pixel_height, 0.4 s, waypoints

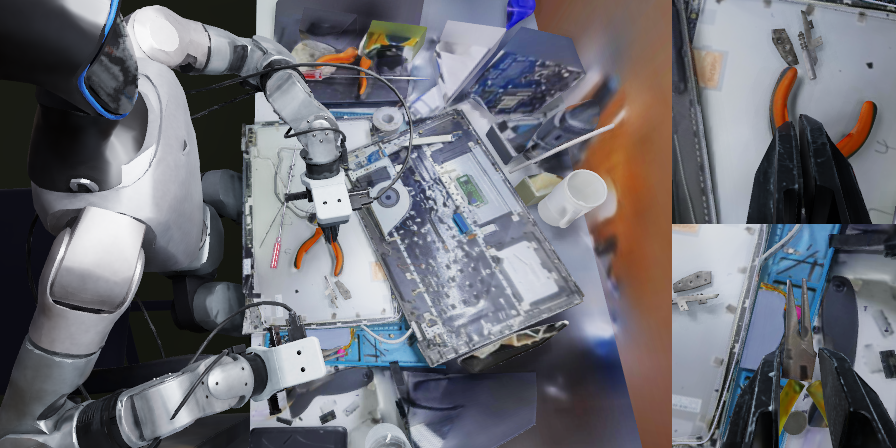R -36 639 13, 60 78 17, 26 2 -97, 19. L -7 648 199, 10 74 -67, -98 -4 -19, 0. Camera 712, 0 95 32, 100 0 0

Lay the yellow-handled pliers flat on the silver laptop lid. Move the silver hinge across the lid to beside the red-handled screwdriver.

R311361074500501500481 L332238065500500499500
